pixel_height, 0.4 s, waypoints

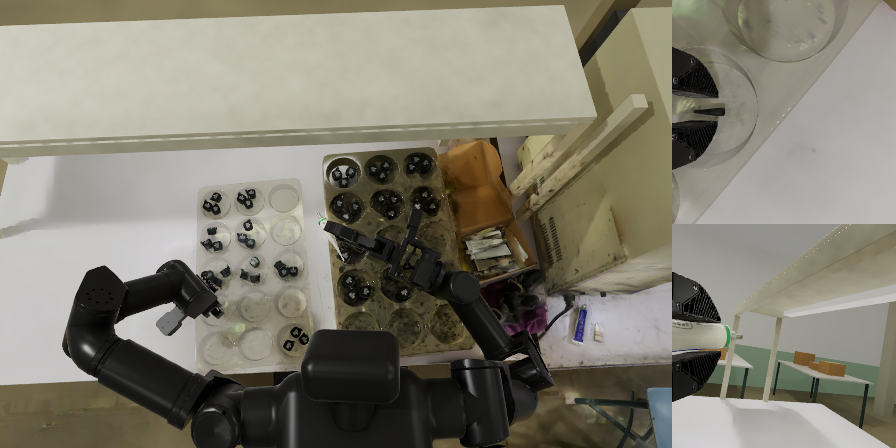R -14 1009 371, -91 -5 41, 2 99 17, 25. L -371 1372 239, 0 100 0, -71 0 71, 20. Camera 1406, 0 94 35, 100 0 0

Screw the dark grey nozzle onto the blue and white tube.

R330228396500500500475 L217309022500500500498
